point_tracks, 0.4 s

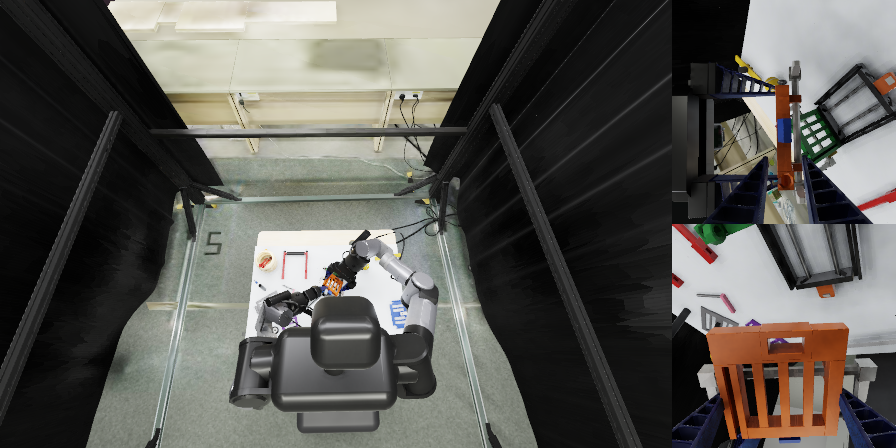R -14 284 1261, -55 63 56, 78 63 6, 86. L -50 299 1218, 65 -8 75, -55 63 55, 29. Camera 1440, 1 -42 -91
0: (347.5, 271.0, 1.194)
1: (324.2, 277.5, 1.258)
2: (341.7, 291.4, 1.264)
10: (305.4, 297.4, 1.128)
11: (322.2, 292.4, 1.232)
12: (327.8, 287.1, 1.205)

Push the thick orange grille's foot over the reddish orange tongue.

0: (347.5, 271.0, 1.194)
1: (327.6, 280.3, 1.259)
2: (338.3, 288.7, 1.263)
10: (306.9, 296.8, 1.134)
11: (323.4, 291.9, 1.237)
12: (329.1, 286.5, 1.211)
